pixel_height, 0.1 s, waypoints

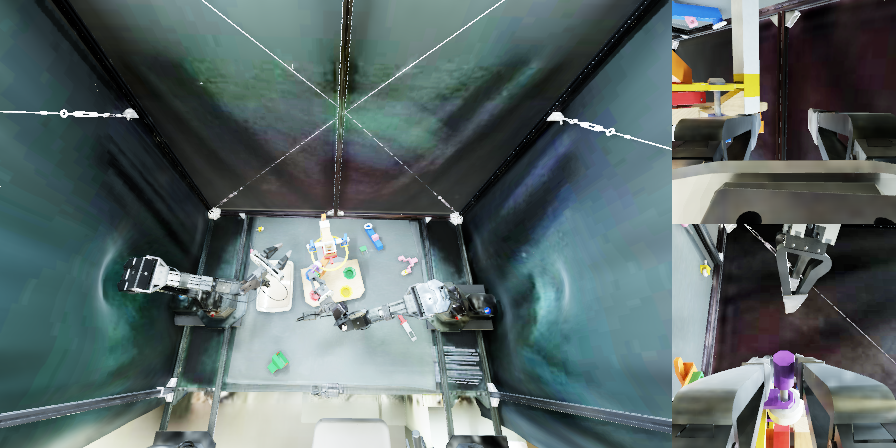R -71 1042 296, -62 -1 78, -1 -100 -1, 13. L -173 1035 397, 60 23 77, -79 1 61, 38. Camera 1240, 2 90 44, 100 -2 0

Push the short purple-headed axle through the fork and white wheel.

R311274199499501500487 L285249206500500500501
